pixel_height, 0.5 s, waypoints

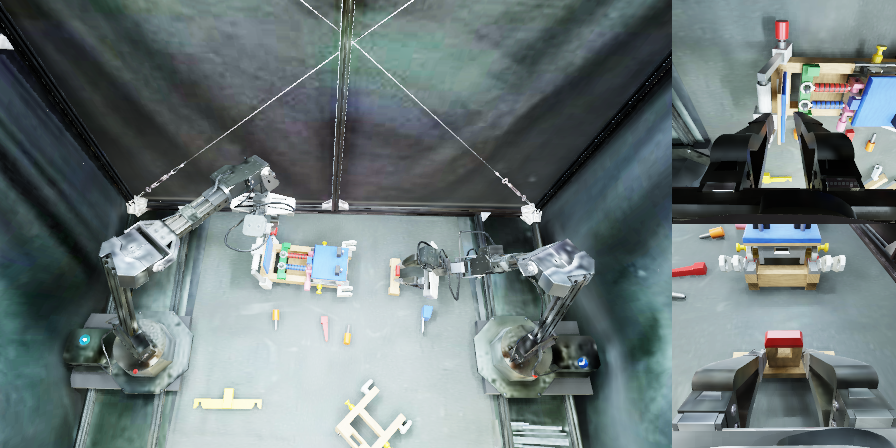R 209 1196 431, -86 50 9, 10 0 99, 30. L -145 1071 508, -1 97 -24, 100 -1 -8, 18. Camera 1236, 3 90 44, 100 -3 0

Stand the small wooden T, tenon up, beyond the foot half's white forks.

R399273040500500500515 L267228165500500500499
